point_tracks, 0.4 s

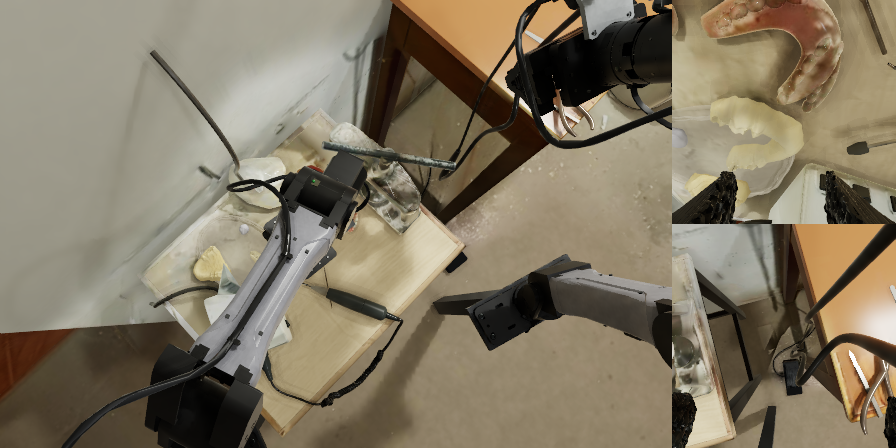R 251 -189 510, -22 -26 94, 88 -46 8, 94. L -80 48 718, -32 27 91, 61 79 -2, 46. Camera 775, 0 -20 -98
0: (636.4, 52.2, 0.397)
1: (506.6, 85.1, 0.505)
2: (587.9, 43.4, 0.514)
10: (306.9, 235.1, 0.609)
11: (300.2, 268.4, 0.717)
12: (276.1, 237.1, 0.718)

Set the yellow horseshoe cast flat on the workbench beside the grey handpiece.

10: (305.8, 237.9, 0.618)
11: (295.9, 272.6, 0.723)
12: (273.2, 241.1, 0.725)
